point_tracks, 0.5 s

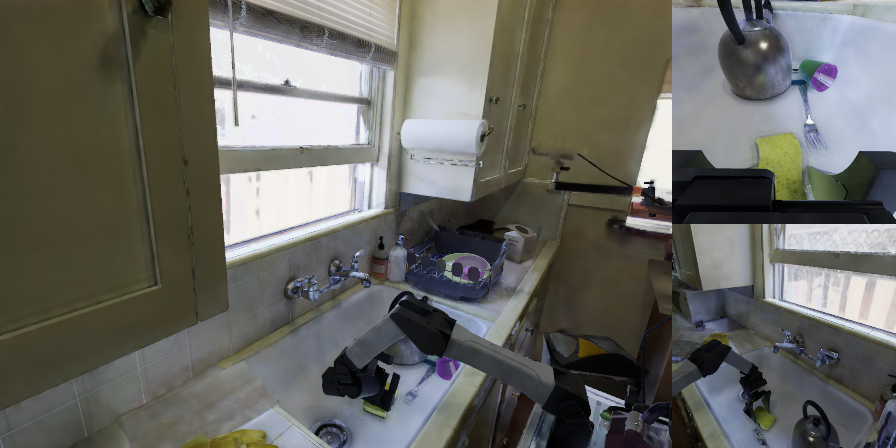R 134 517 1009, 55 30 78, 78 16 -61, 74. Camera 612, 3 -96 -28
0: (361.3, 401.0, 0.916)
1: (367.9, 389.5, 1.038)
2: (394.8, 404.5, 0.980)

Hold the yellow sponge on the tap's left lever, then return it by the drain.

0: (361.1, 399.9, 0.920)
1: (367.6, 388.9, 1.042)
2: (394.2, 404.5, 0.984)
